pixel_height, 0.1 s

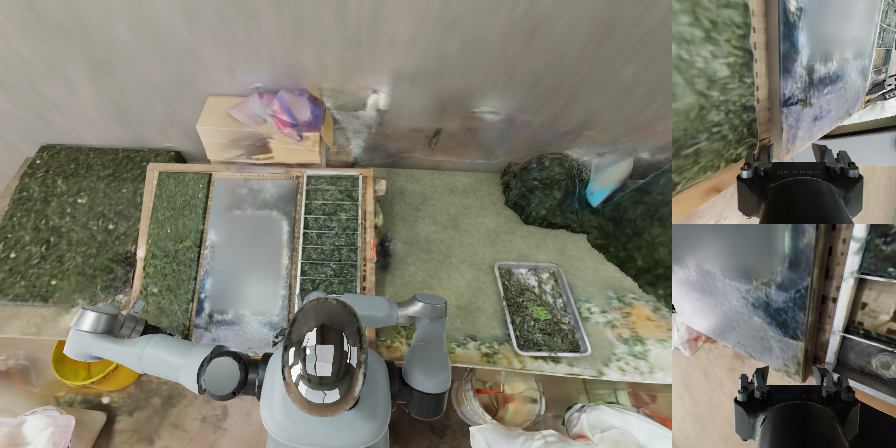R -186 1330 315, -47 86 -21, 86 50 13, 62. L -521 1339 325, 72 69 -8, 65 -72 -24, 55. Camera 1388, 1 84 54, 100 -1 0

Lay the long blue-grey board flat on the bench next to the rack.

R281346056500500499499 L191343047500500501499
